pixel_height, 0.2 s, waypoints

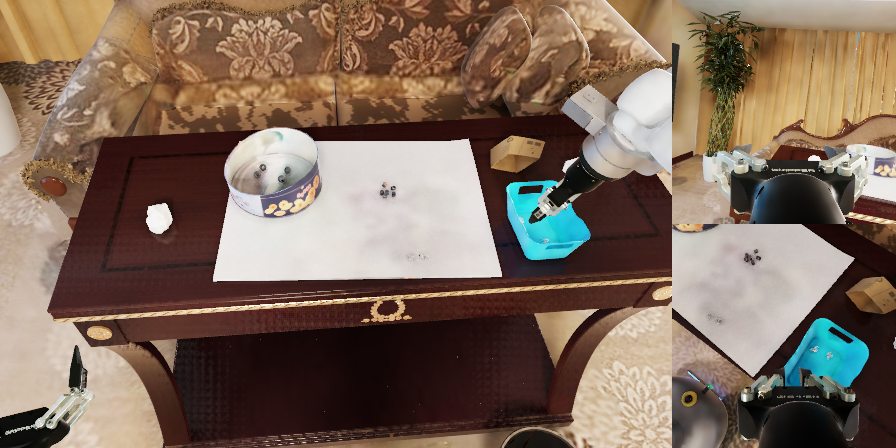R 344 664 596, -17 95 25, 77 -3 64, 21. L -387 616 313, -22 -5 97, 97 -8 22, 103. Camera 765, 0 75 66, 100 0 0

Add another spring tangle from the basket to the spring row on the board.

R554214103502508500499
